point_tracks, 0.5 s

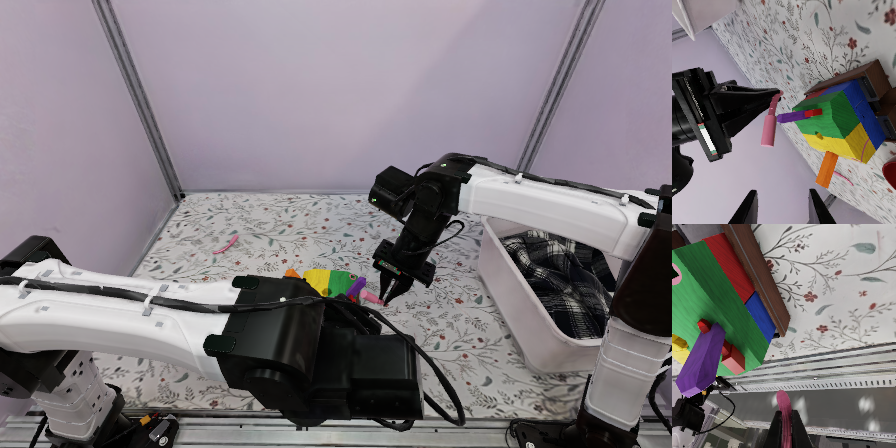R 88 132 572, -34 83 43, 86 46 -21, 7. L 21 137 455, 26 -4 97, -57 80 18, 34. Camera 649, -1 -77 -64
0: (414.9, 243.5, 0.520)
1: (378.3, 293.5, 0.575)
2: (391.9, 301.3, 0.569)
10: (326.7, 356.3, 0.339)
11: (340.0, 333.5, 0.460)
12: (361.9, 305.2, 0.450)

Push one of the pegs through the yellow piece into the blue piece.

0: (415.8, 242.1, 0.516)
1: (380.2, 294.1, 0.568)
2: (390.2, 299.8, 0.564)
10: (334.1, 359.8, 0.348)
11: (346.7, 325.5, 0.470)
12: (373.3, 304.7, 0.453)
